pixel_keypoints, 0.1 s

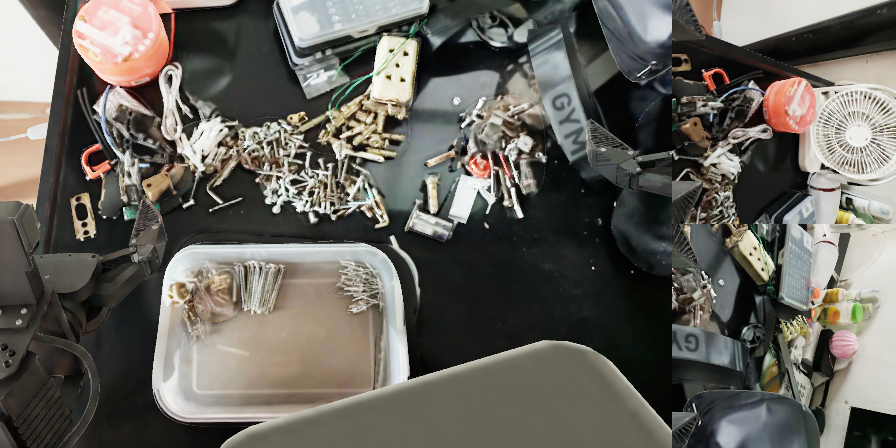R 301 -130 696, -36 -57 74, 90 -42 12, 108. L -242 -24 680, -3 -64 77, 100 -5 0, 108. Camera 802, 0 -24 -97

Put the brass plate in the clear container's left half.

L227589501304463504217471504
